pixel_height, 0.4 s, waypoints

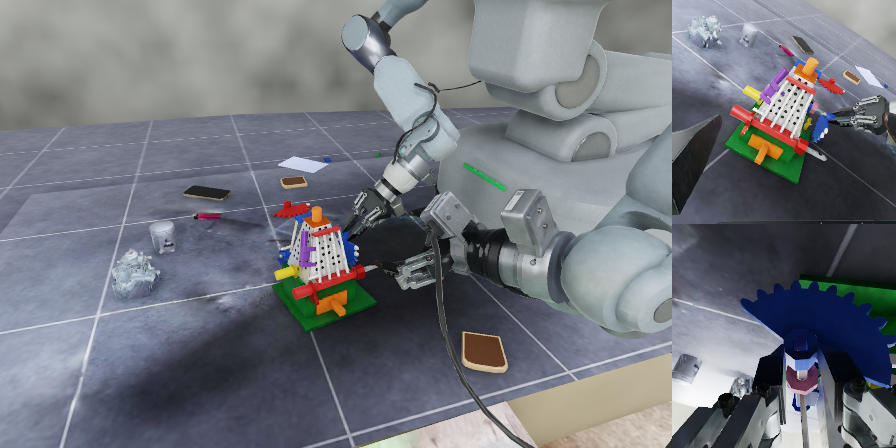R 26 492 851, -65 75 -15, 49 26 -83, 22. L 83 311 536, -63 27 73, 61 -41 68, 101. Camera 584, 0 48 88, 100 0 0

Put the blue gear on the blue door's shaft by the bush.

R346236093500500500478 L391236273500500500500
